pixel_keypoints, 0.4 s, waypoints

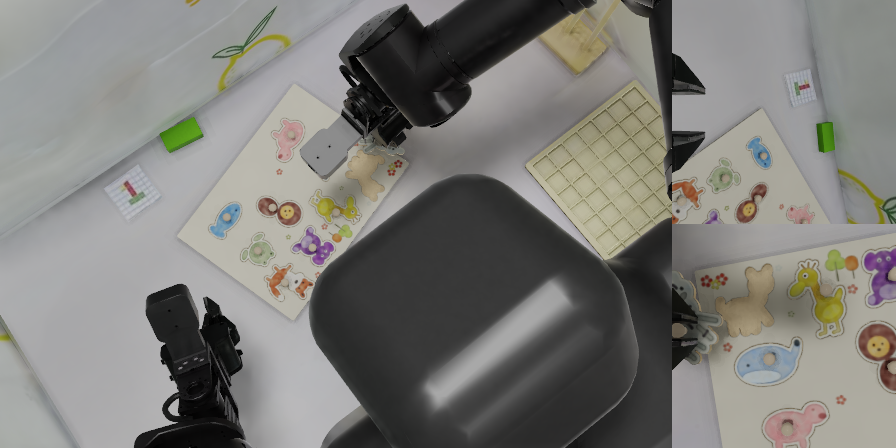R 58 -135 1210, 0 16 99, -69 -71 11, 11. L -180 117 1078, -22 -44 87, 94 -34 6, 28. Camera 1236, 0 -16 -99

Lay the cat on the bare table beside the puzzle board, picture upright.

R551290502552333503540326501 L375666514391599519360613520
